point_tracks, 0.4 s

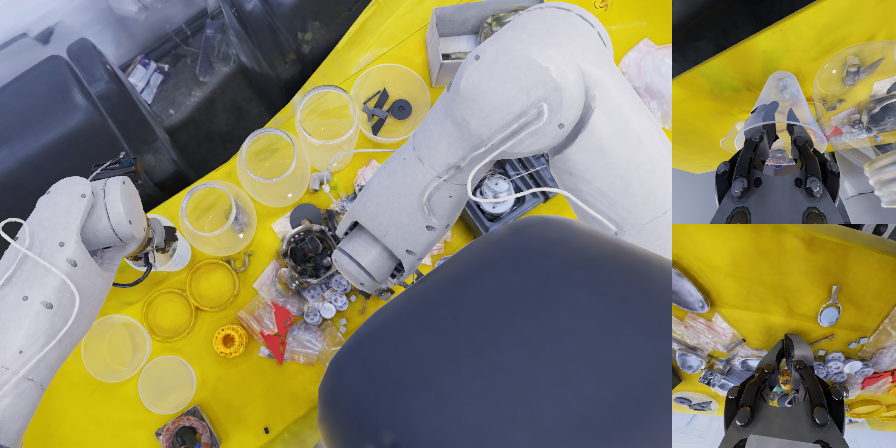R 79 97 966, 12 28 95, -66 74 -13, 0. L -278 35 901, 0 18 98, 97 -23 4, 10. Camera 979, 0 -17 -98
0: (379.2, 267.2, 0.851)
1: (386.7, 277.5, 0.967)
2: (379.0, 286.4, 0.964)
10: (132.0, 234.1, 0.783)
11: (168.3, 244.0, 0.902)
12: (149.6, 248.4, 0.901)

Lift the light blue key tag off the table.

0: (379.0, 268.6, 0.841)
1: (390.5, 274.1, 0.958)
2: (374.4, 292.6, 0.952)
10: (130.4, 232.9, 0.774)
11: (167.2, 243.1, 0.892)
12: (148.2, 247.6, 0.891)
